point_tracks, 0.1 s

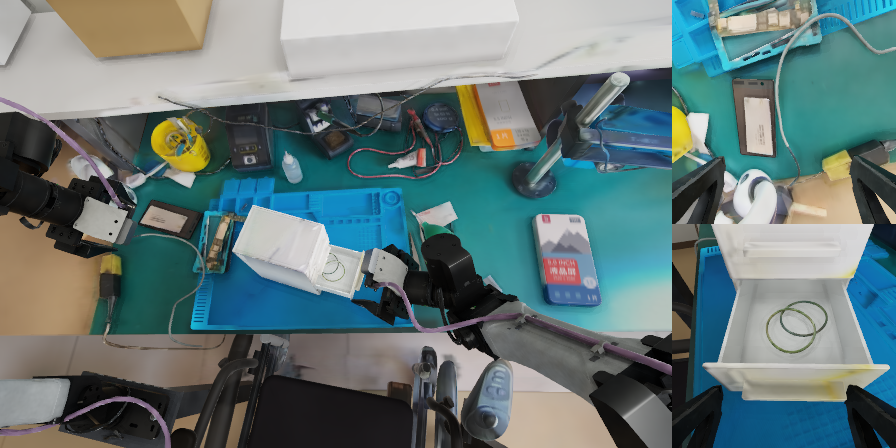R 53 107 642, -79 0 61, 28 -89 36, 76. L -392 2 620, 25 28 93, -28 94 -21, 80. Camera 698, -9 -39 -92
0: (425.3, 288.7, 0.569)
1: (357.7, 306.2, 0.625)
2: (370.6, 257.5, 0.659)
10: (51.8, 203.0, 0.509)
11: (107.8, 251.6, 0.610)
12: (130.4, 199.7, 0.630)

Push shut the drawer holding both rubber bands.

0: (399.1, 281.7, 0.580)
1: (334.6, 297.9, 0.636)
2: (349.5, 250.5, 0.670)
10: (51.7, 203.0, 0.508)
11: (107.6, 251.7, 0.609)
12: (130.4, 199.5, 0.630)
